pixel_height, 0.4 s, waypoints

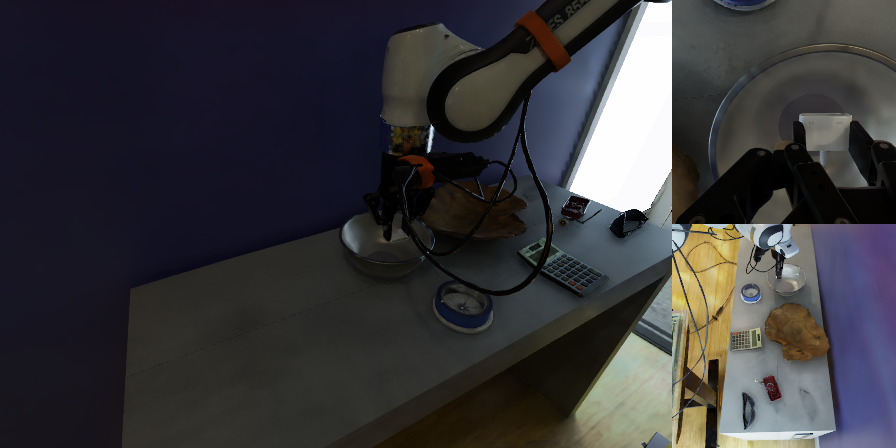R 114 356 533, 1 100 0, -94 1 -33, 37. Camera 458, -1 53 85, 100 1 0

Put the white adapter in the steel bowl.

R392253051500500501463
